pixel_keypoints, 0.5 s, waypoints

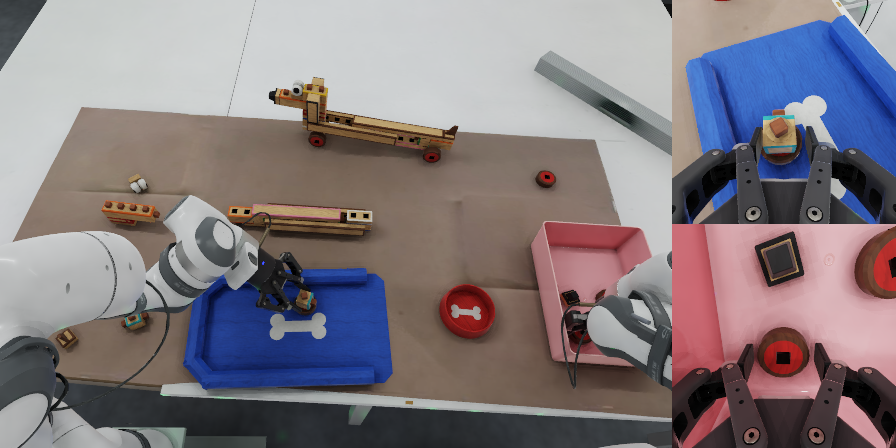R 562 245 974, -2 51 86, 100 4 0, 65. L -81 171 973, 65 59 49, -36 80 -48, 47. Camera 975, 2 -51 -86

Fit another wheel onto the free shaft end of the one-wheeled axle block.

R774634499735659499755660499 L427569502462620511467603491
